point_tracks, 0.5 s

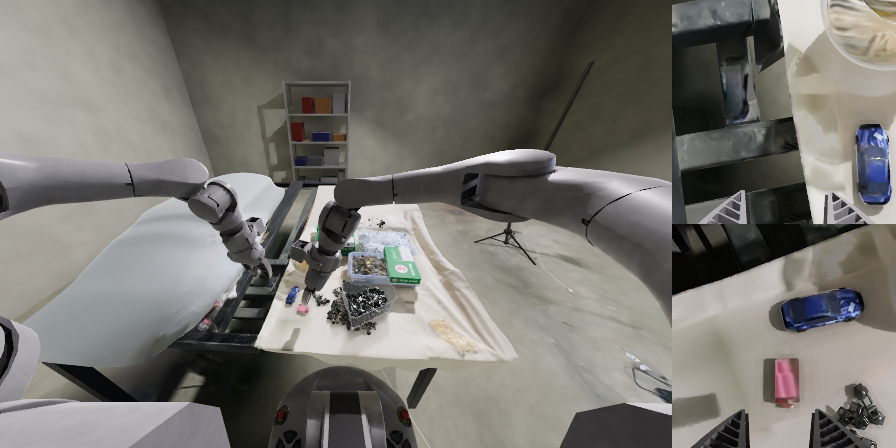R -91 245 629, -29 76 58, 41 -45 79, 37. L -265 181 674, 5 71 70, 98 11 -18, 45. Base. Camera 621, 0 -87 -50
0: (317.1, 275.4, 0.560)
1: (304.1, 303.7, 0.607)
2: (313.2, 290.8, 0.652)
10: (249.7, 254.6, 0.590)
11: (270.4, 276.0, 0.668)
12: (254.1, 273.2, 0.680)
base: (0.000, 0.000, 0.000)

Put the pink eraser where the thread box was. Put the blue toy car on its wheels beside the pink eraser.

0: (318.8, 273.3, 0.555)
1: (305.5, 302.1, 0.602)
2: (314.7, 289.0, 0.648)
10: (249.6, 254.6, 0.590)
11: (270.5, 276.0, 0.668)
12: (253.9, 273.2, 0.680)
